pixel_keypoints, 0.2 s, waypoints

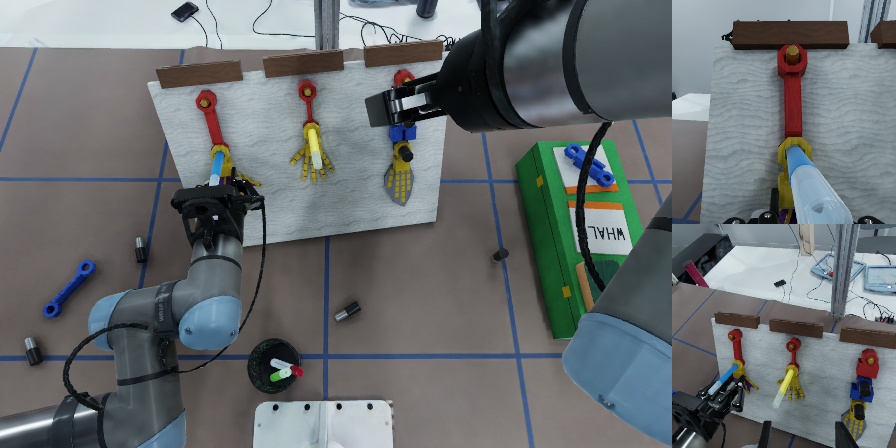R 68 -128 398, -38 -15 91, 89 -33 32, 57. L -206 -89 688, -14 -73 67, 99 -13 6, 30. Camera 797, 2 -35 -94

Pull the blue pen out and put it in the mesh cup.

R503284583439335574495316560 L386499500399427499381430501
